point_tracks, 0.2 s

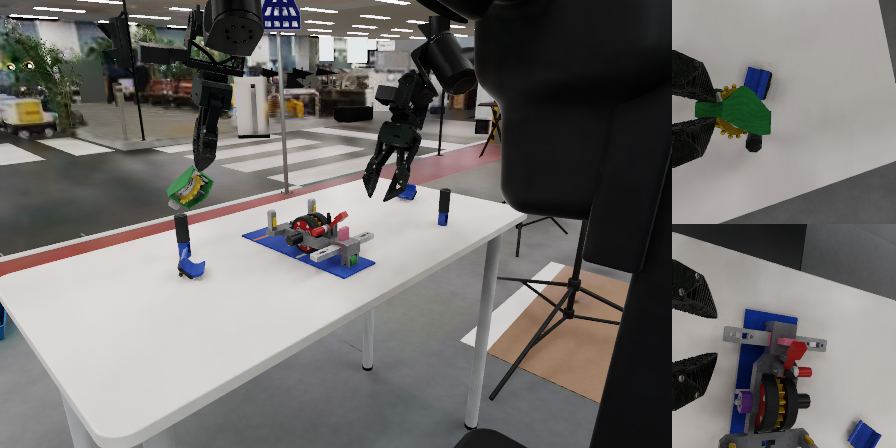R 94 -60 986, -34 94 -6, -80 -26 54, 35. L -262 -115 874, -24 90 37, -45 -44 78, 16. Camera 403, 0 -94 -34
0: (396.8, 146.2, 0.993)
1: (389.6, 199.8, 0.971)
2: (368.1, 194.1, 1.001)
10: (209.9, 103.5, 0.830)
11: (199.5, 161.9, 0.888)
12: (203.5, 168.0, 0.861)

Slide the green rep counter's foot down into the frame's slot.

0: (398.0, 158.8, 1.008)
1: (387.7, 209.7, 0.975)
2: (366.9, 204.0, 1.007)
10: (219.3, 101.2, 0.841)
11: (216.2, 160.8, 0.898)
12: (219.3, 164.1, 0.883)
